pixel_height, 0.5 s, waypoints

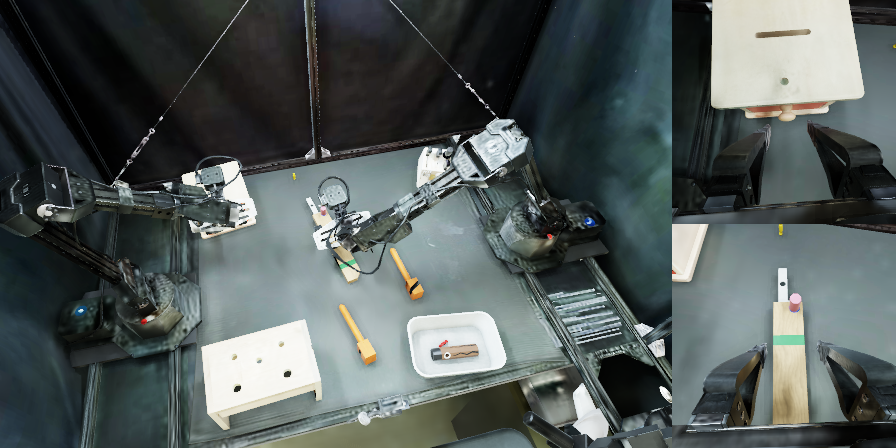R -19 861 659, -32 66 68, 90 -2 44, 57. L -288 822 648, -23 78 58, 94 1 35, 42. Camera 905, -1 79 61, 100 1 0

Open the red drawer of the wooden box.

R328223048501502504501 L225221083500500500499
